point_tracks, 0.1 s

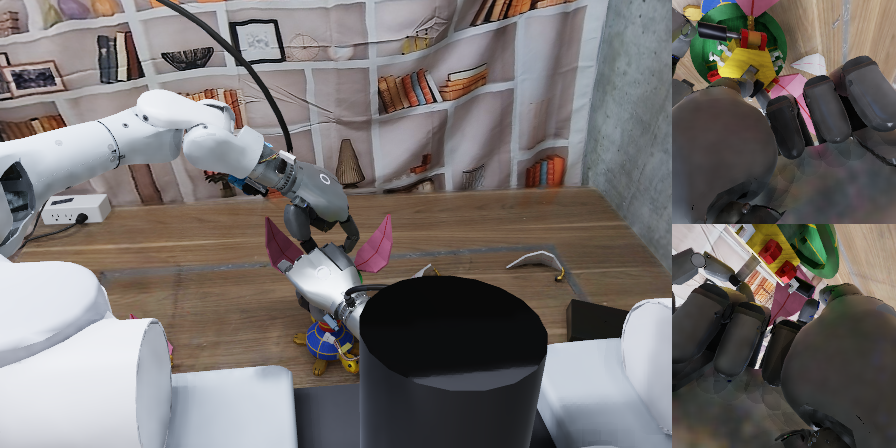R -69 104 913, -27 17 95, 39 92 -5, 5, tips -27 -164 221, -25 -174 222, -7 -148 128, 12 -151 122, 32 -151 116. L -8 52 914, 0 81 59, 86 -30 41, 7, tips -36 159 225, -37 173 226, -12 147 136, 10 150 133, 29 151 125. Camera 813, 0 -81 -59
0: (310.7, 281.9, 0.799)
1: (291.9, 279.8, 0.914)
2: (297.6, 293.6, 0.913)
3: (-0.027, -0.164, 0.221)
4: (-0.025, -0.174, 0.222)
5: (-0.007, -0.148, 0.128)
6: (0.012, -0.151, 0.122)
7: (0.032, -0.151, 0.116)
10: (330.8, 194.9, 0.843)
11: (338.2, 252.7, 0.919)
12: (324.3, 257.9, 0.909)
13: (-0.036, 0.159, 0.225)
14: (-0.037, 0.173, 0.226)
15: (-0.012, 0.147, 0.136)
16: (0.010, 0.150, 0.133)
17: (0.029, 0.151, 0.125)

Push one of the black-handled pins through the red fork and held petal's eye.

0: (310.7, 281.8, 0.799)
1: (292.0, 279.7, 0.914)
2: (297.7, 293.4, 0.913)
10: (330.3, 195.5, 0.845)
11: (336.0, 254.1, 0.919)
12: (325.6, 257.9, 0.911)
16: (0.010, 0.149, 0.133)
